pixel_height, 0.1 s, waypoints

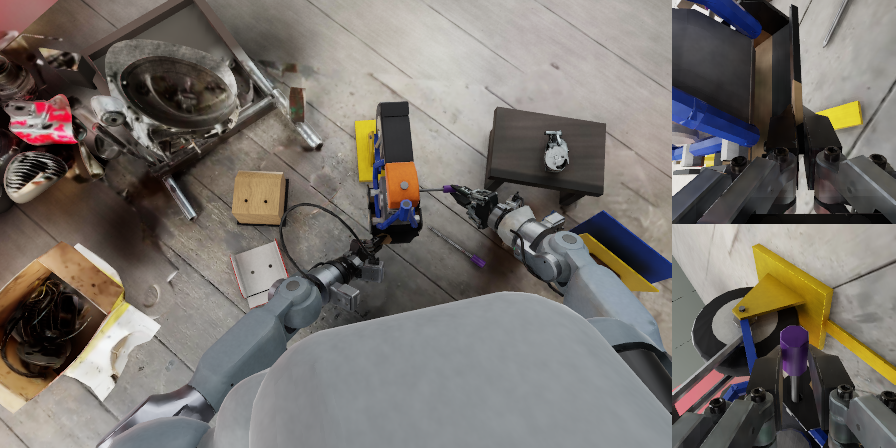R 282 1064 348, -56 52 64, 3 79 -62, 17. L 114 1083 236, 64 52 56, 4 71 -70, 4. Camera 1203, 0 97 24, 100 0 0

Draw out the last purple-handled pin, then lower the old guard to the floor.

R461189139501501499483 L384238121500500500496
